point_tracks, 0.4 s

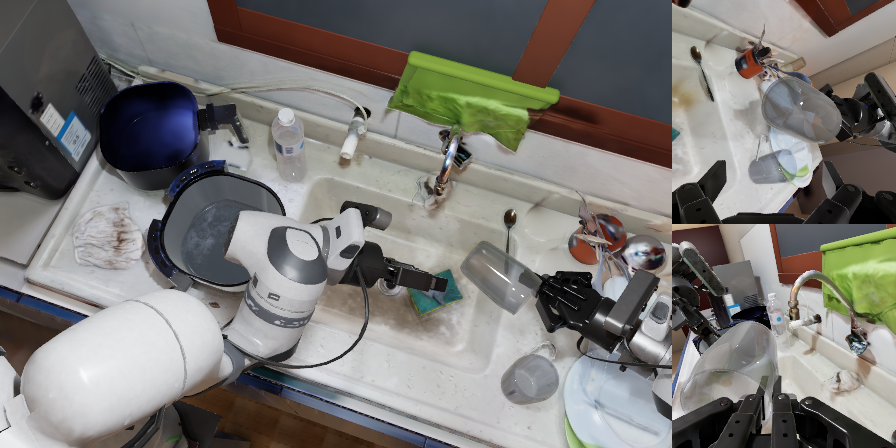R 329 93 963, -74 -48 47, 67 -60 44, 8. L 160 93 951, 89 22 39, 37 12 -92, 88. Camera 1193, 0 -37 -93
0: (596.5, 317.6, 0.906)
1: (524.8, 283.7, 0.957)
2: (533.3, 273.1, 0.969)
10: (369.3, 265.5, 0.904)
11: (449.2, 286.6, 0.901)
12: (415.2, 273.0, 1.001)

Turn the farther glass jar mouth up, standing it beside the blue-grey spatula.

0: (607.0, 291.2, 0.902)
1: (535.7, 275.7, 0.987)
2: (541.6, 267.8, 0.995)
10: (372.8, 259.3, 0.974)
11: (440.0, 295.8, 0.973)
12: (410.2, 278.1, 1.072)
